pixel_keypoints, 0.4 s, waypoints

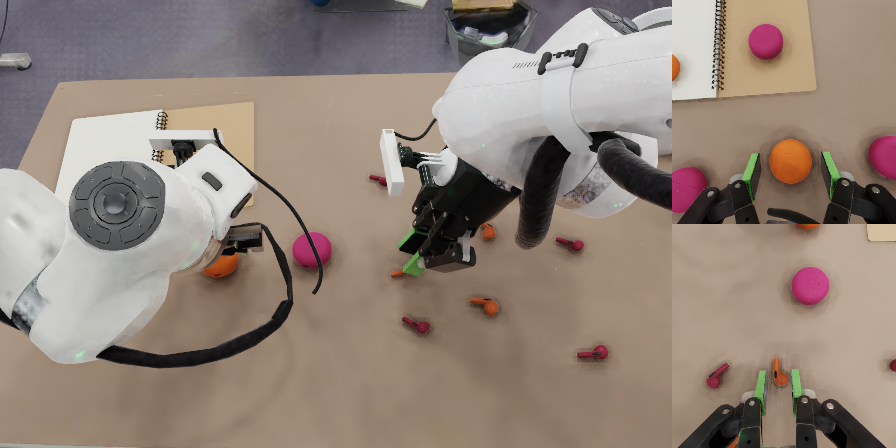R 91 37 803, -45 60 66, -10 -77 63, 28. L -149 30 832, 3 13 99, 100 -8 -2, 63. Camera 694, -8 -62 -78

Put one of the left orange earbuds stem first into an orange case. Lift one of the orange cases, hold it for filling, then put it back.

R633470520579582521572539516 L359537523413545519352554520
